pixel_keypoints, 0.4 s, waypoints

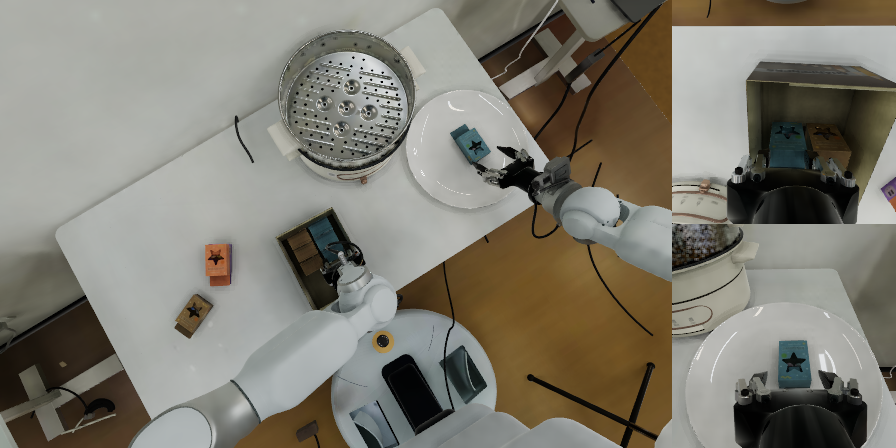R 372 -167 1017, -37 -51 78, 85 -52 6, 71. L -2 73 986, -17 -21 96, -88 48 -5, 46. Camera 1059, -1 -13 -99

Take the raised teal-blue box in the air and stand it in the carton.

R685430500634414500667384500 L509570495484558495514534496
